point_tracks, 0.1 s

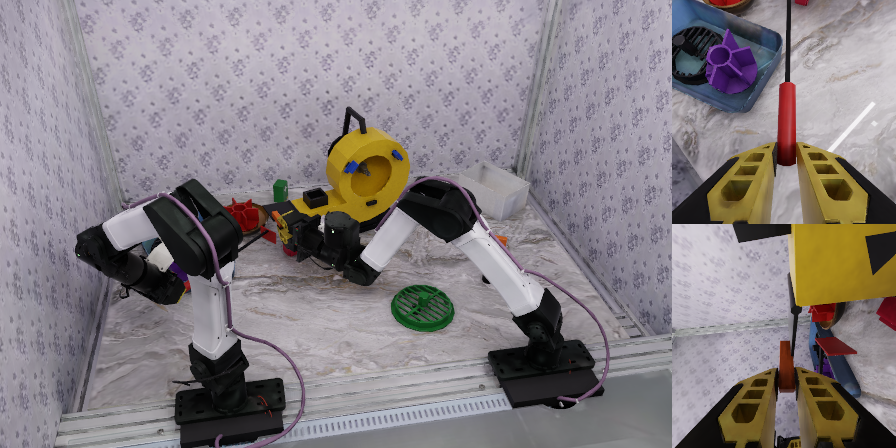R -126 -3 1394, -74 -42 52, -9 84 54, 14. L -335 140 1247, 32 37 87, 82 35 -45, 18. Camera 941, 0 -81 -58
0: (319.3, 245.3, 1.331)
1: (281.8, 216.6, 1.385)
2: (281.2, 228.8, 1.403)
10: (139.1, 274.4, 1.143)
11: (180.5, 295.4, 1.239)
12: (167.8, 288.0, 1.256)

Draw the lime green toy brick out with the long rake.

0: (319.9, 244.1, 1.332)
1: (282.0, 218.1, 1.389)
2: (281.7, 225.4, 1.400)
10: (131.0, 251.0, 1.163)
11: (170.3, 276.9, 1.256)
12: (164.6, 272.9, 1.267)
